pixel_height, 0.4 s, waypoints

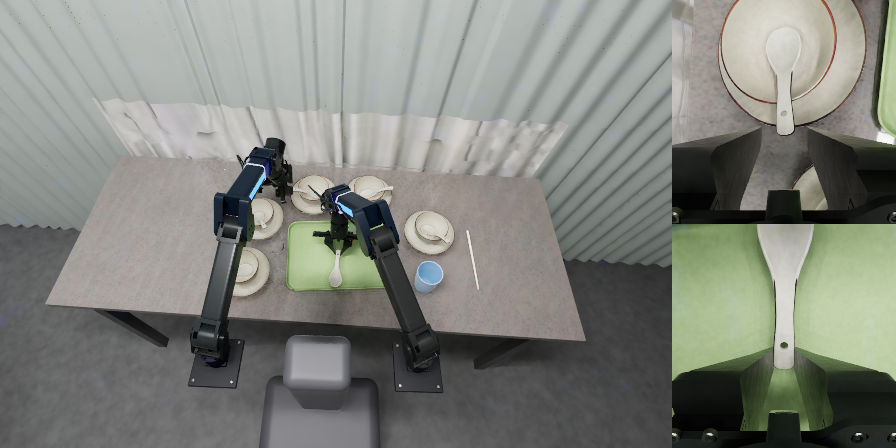R 16 1112 564, -2 95 -30, -100 1 9, 16. L -153 1032 782, 25 93 27, 8 26 -96, 36. Camera 1143, 1 85 52, 100 -1 0

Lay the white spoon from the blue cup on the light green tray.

R338253025501500501484 L294189089499500500495
